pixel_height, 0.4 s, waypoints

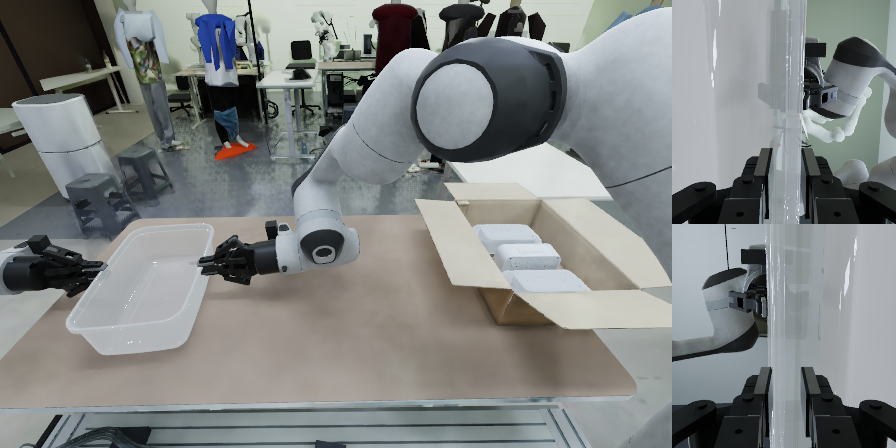R -284 460 521, -99 7 -13, 7 100 1, 16. L -518 458 505, 99 5 10, 5 -100 2, 16. Camera 556, 0 56 83, 100 1 0

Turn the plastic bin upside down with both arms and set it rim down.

R205264099500503500485 L099271102502499502484
